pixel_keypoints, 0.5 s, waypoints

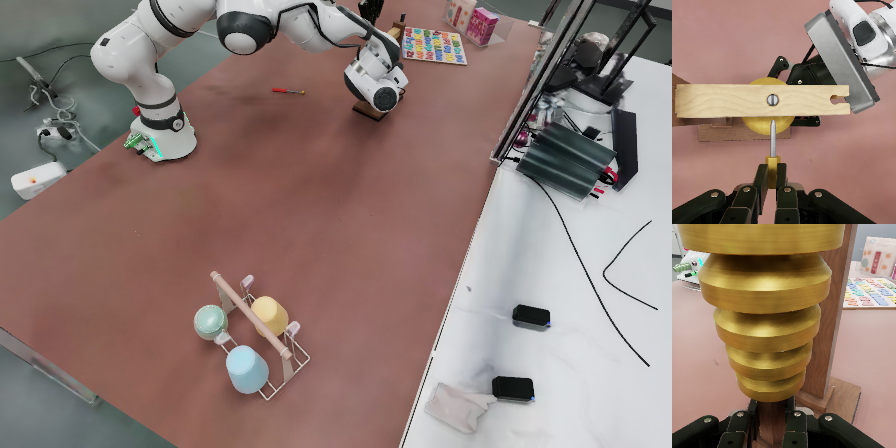R 154 -513 1348, 5 -47 88, 100 9 0, 23. L 115 -655 1216, 0 78 62, -55 52 -65, 13. Camera 859, 7 -59 -80

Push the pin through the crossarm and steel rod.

R543303500538295500544296500 L537150500533212503536210497
